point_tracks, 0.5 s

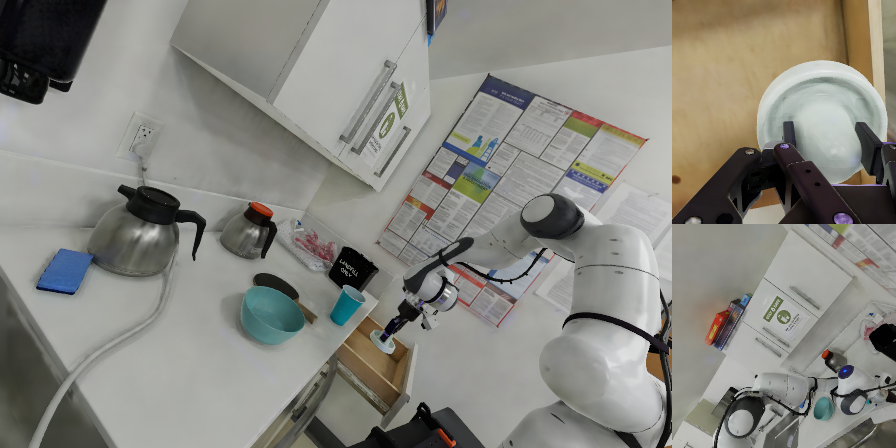R 189 428 1023, -58 79 18, -52 -19 -84, 49. Camera 431, 53 -83 -15
0: (406.0, 313.8, 1.002)
1: (389.3, 335.7, 1.052)
2: (382.7, 338.6, 0.995)

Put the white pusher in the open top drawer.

0: (386.7, 327.4, 1.035)
1: (368.5, 348.2, 1.070)
2: (366.2, 350.6, 1.044)
